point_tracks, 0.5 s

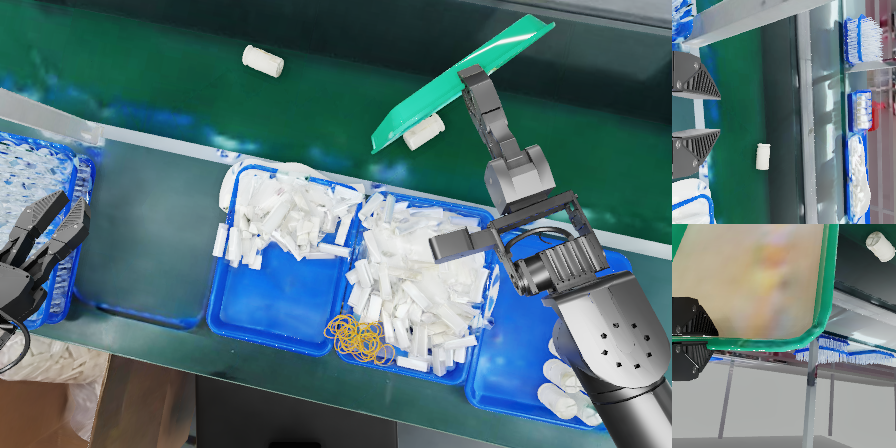R 171 -184 570, -29 -92 27, -23 -21 -95, 4. L -393 -29 667, 29 -79 53, 95 30 -6, 29. Camera 871, -7 -1 -100
0: (508.3, 161.8, 0.537)
1: (470.4, 83.1, 0.581)
2: (471.5, 73.3, 0.558)
10: (16.2, 273.8, 0.602)
11: (85.6, 209.6, 0.665)
12: (55.4, 199.7, 0.668)

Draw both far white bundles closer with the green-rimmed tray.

0: (514.5, 158.4, 0.522)
1: (474.8, 78.7, 0.567)
2: (475.7, 69.9, 0.548)
10: (16.2, 273.8, 0.602)
11: (85.9, 209.7, 0.665)
12: (55.1, 199.6, 0.668)
